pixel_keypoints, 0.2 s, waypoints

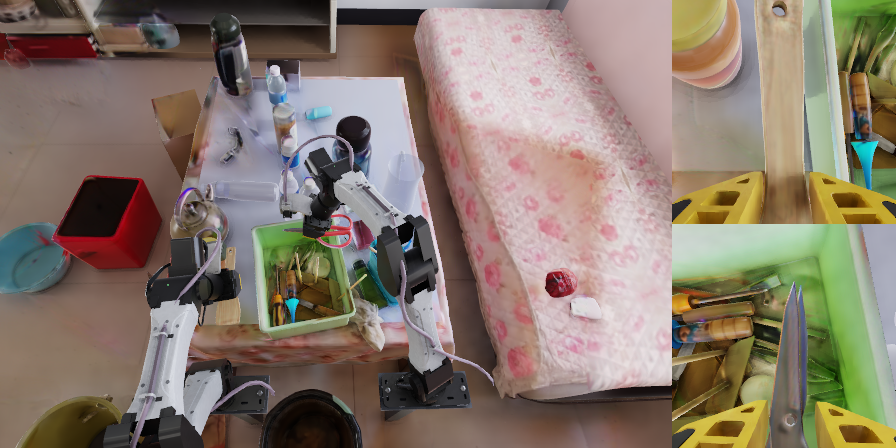R -76 11 976, -44 52 73, 0 -82 58, 22. L -257 141 874, 12 8 99, 98 -17 -11, 23. Camera 998, 2 -54 -84

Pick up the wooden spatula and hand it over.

R474484517454520523454511508 L368595498396588500388589497
